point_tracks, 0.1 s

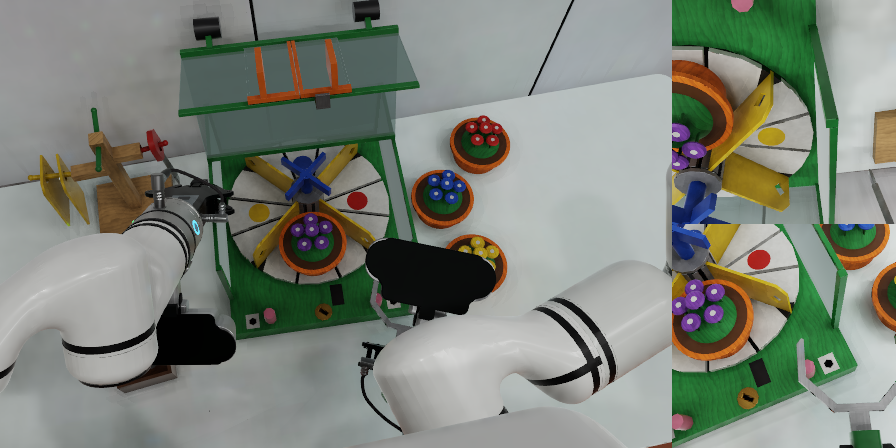R 69 141 681, 1 10 99, 98 20 -3, 18. L -152 -39 718, -2 -31 95, -100 0 -2, 0. Camera 782, 0 -43 -90
0: (413.3, 371.6, 0.562)
1: (383.4, 353.7, 0.682)
2: (418.4, 360.9, 0.681)
10: (177.0, 221.0, 0.604)
11: (191.0, 188.7, 0.718)
12: (209.0, 188.7, 0.718)

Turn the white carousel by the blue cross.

0: (430.9, 369.5, 0.575)
1: (413.7, 351.1, 0.695)
2: (431.6, 356.6, 0.693)
10: (213.4, 205.9, 0.604)
11: (225.4, 179.1, 0.719)
12: (243.2, 179.7, 0.719)
